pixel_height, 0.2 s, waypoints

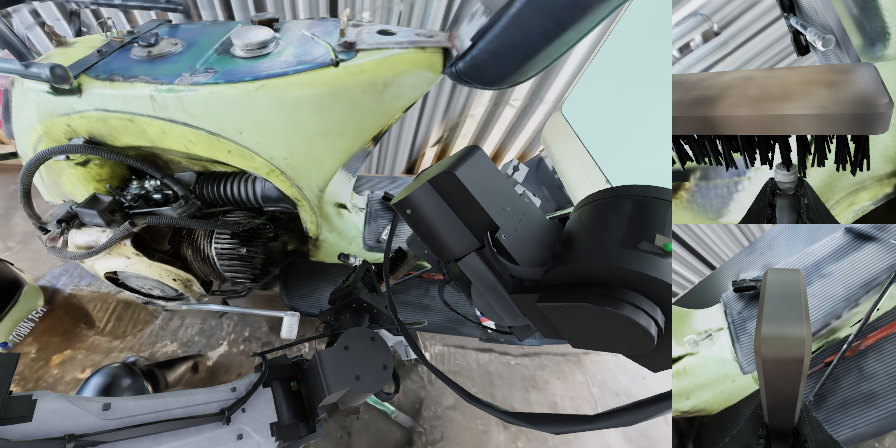R 143 312 219, 10 69 72, 79 38 -48, 11. L 44 391 211, 24 15 96, -57 82 2, 11. Camera 553, 0 79 61, 100 0 0

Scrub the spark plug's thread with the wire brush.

R437240236497498501489 L377260193505504485489
